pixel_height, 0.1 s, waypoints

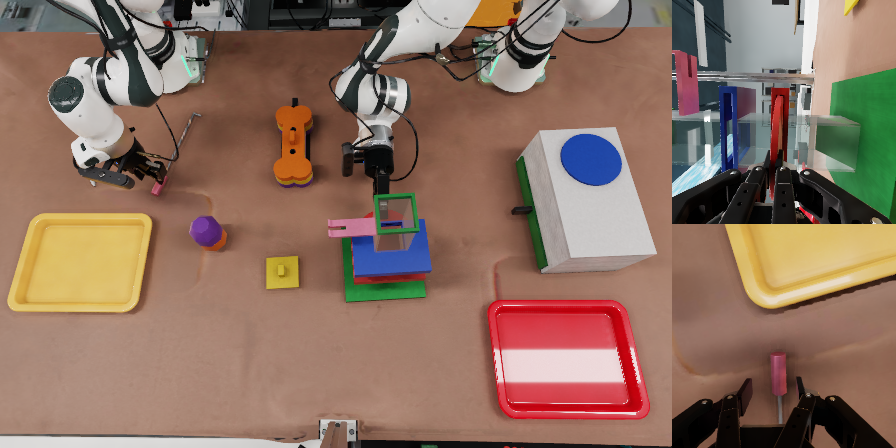R -518 973 505, 0 100 0, -97 0 25, 54. L 91 913 368, 4 1 -100, -3 100 0, 8. Camera 1039, -2 93 35, 100 2 0

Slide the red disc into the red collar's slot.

R151178067500499500501 L382224122499498498492
